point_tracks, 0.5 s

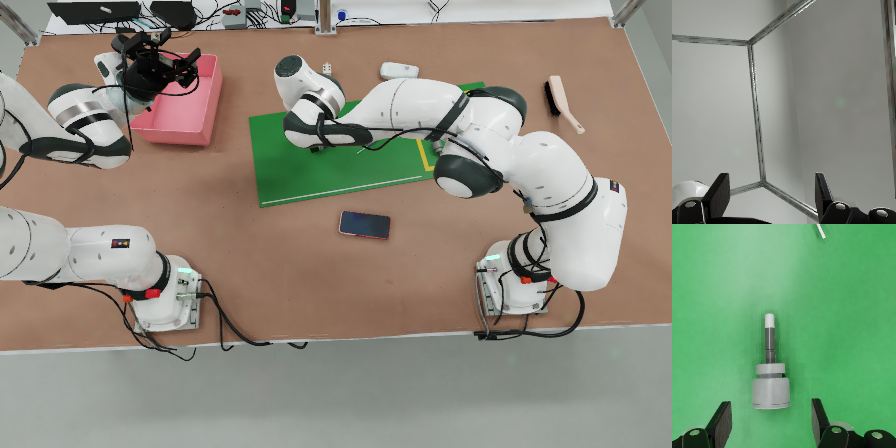R -76 -275 1099, 11 28 95, 24 92 -30, 60. L -317 -375 678, 83 -33 -46, -52 -15 -84, 64. Camera 1018, 1 -31 -95
0: (306.3, 121.7, 0.984)
1: (310.7, 132.3, 1.111)
2: (316.0, 152.6, 1.087)
10: (150.6, 74.6, 0.733)
11: (163.9, 30.4, 0.643)
12: (201.1, 55.4, 0.714)

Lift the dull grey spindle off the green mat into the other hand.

0: (307.4, 125.8, 1.006)
1: (311.5, 135.7, 1.132)
2: (316.8, 155.5, 1.109)
10: (150.6, 74.6, 0.733)
11: (163.9, 30.4, 0.643)
12: (201.0, 55.3, 0.713)
